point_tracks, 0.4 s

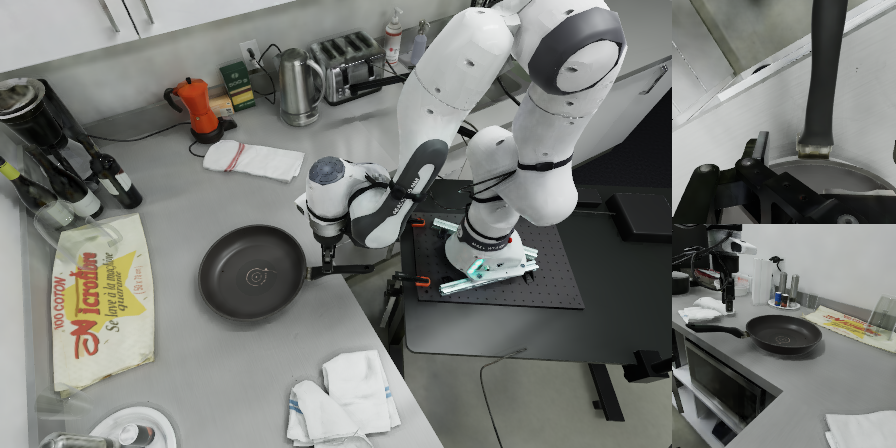R -19 86 958, 0 56 83, -4 83 -56, 85. Camera 1218, 0 -56 -83
0: (328.2, 232.2, 0.858)
1: (329.9, 239.5, 0.987)
2: (328.1, 273.7, 0.929)

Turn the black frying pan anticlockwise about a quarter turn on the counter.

0: (328.6, 243.0, 0.898)
1: (330.2, 252.1, 1.020)
2: (328.8, 278.4, 0.974)
